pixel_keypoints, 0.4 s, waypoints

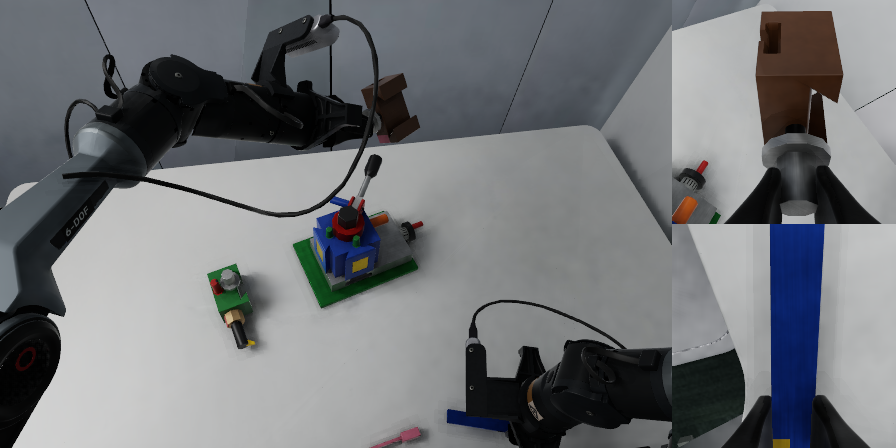R 239 270 626, 1 54 84, 15 -83 54, 17. L 26 -116 558, 80 -1 60, 59 11 -80, 17. Camera 710, 0 -55 -83

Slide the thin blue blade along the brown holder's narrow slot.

R668733488626796480631775469 L405377541478400601466394566
